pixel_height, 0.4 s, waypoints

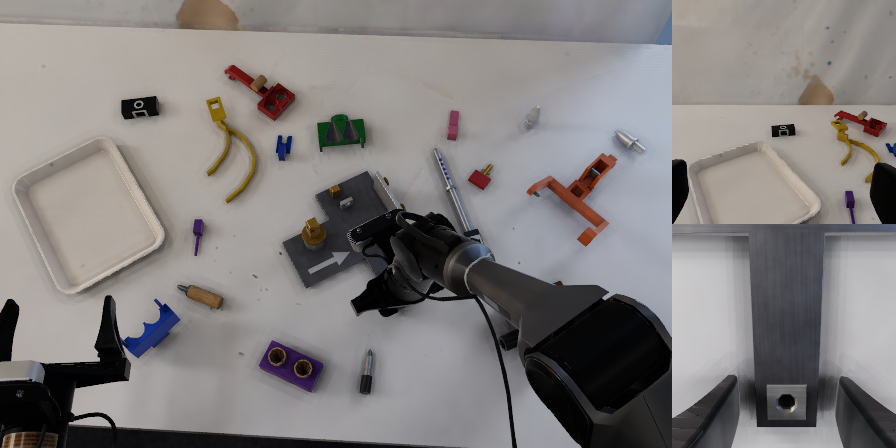R 80 856 290, -4 100 7, 89 0 45, 51. L -320 654 204, -6 11 99, 100 7 5, 100. Camera 873, -2 90 43, 100 2 0

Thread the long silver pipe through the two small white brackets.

R401295013500500500449 L060311219
